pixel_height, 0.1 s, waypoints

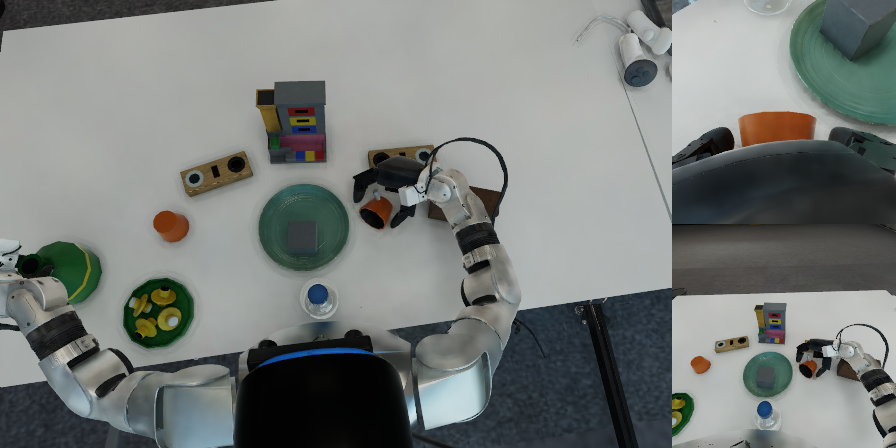R 74 691 234, -43 70 -57, -80 0 60, 70, tips -28 41 122, -28 125 123, -53 48 55. L -511 636 115, 21 86 46, -93 4 36, 33, tips 26 60 122, 29 109 119, 58 47 55. Camera 725, 0 96 29, 100 0 0

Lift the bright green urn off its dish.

R374210034500500499507t500501500i500499500 L035265089501500504467i500499500
